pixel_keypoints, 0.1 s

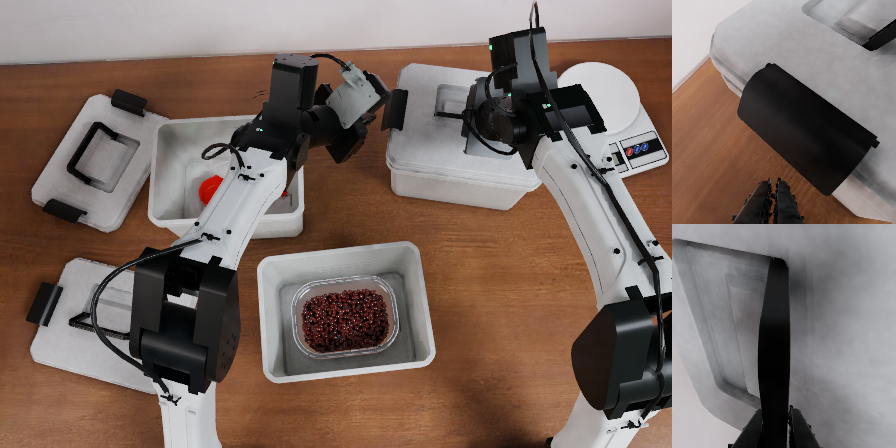R 199 -155 822, -13 -19 97, -13 98 17, 7. L 52 -166 869, 69 -25 68, 53 81 -24, 0. Camera 913, -4 -33 -94

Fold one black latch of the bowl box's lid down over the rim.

R666344514632333512630353511 L478356500537348500530333500
